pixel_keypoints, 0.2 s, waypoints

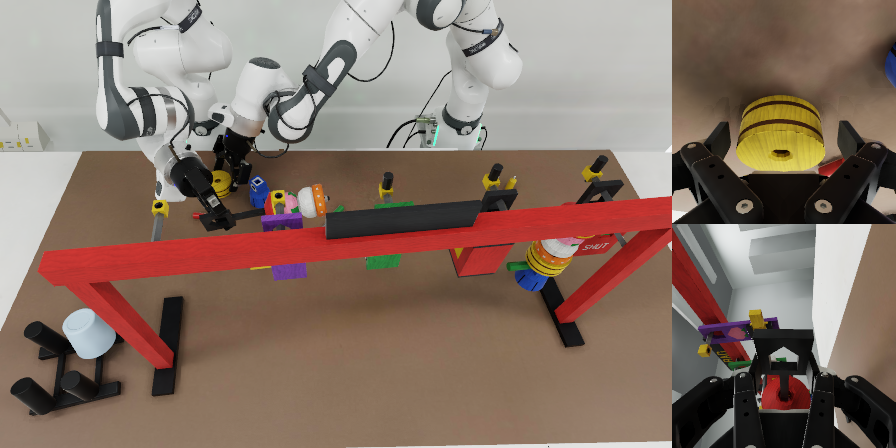R -218 -13 808, 62 62 -48, 10 55 83, 46. L -304 -117 1131, -42 73 54, 58 67 -46, 88. Camera 876, 2 -58 -81

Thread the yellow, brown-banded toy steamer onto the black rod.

R361438500387485521392496480 L396391506392462506376428503
